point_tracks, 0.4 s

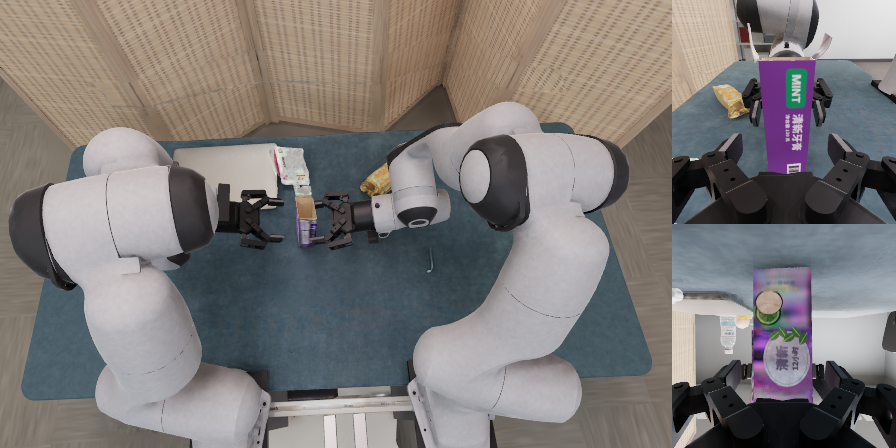R -60 -2 1072, -98 13 14, 7 91 -40, 85. L -132 -9 1053, 95 6 31, 7 92 -39, 85. Camera 1078, -1 -40 -92
0: (359.5, 216.4, 1.054)
1: (310.8, 204.1, 1.093)
2: (312.6, 242.7, 1.051)
10: (231.1, 217.2, 1.015)
11: (282.1, 240.4, 1.032)
12: (281.1, 201.0, 1.073)

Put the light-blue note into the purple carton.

0: (385.5, 213.1, 1.033)
1: (336.6, 202.0, 1.085)
2: (337.3, 239.2, 1.034)
10: (239.1, 216.8, 1.018)
11: (289.7, 240.3, 1.036)
12: (288.5, 201.1, 1.077)
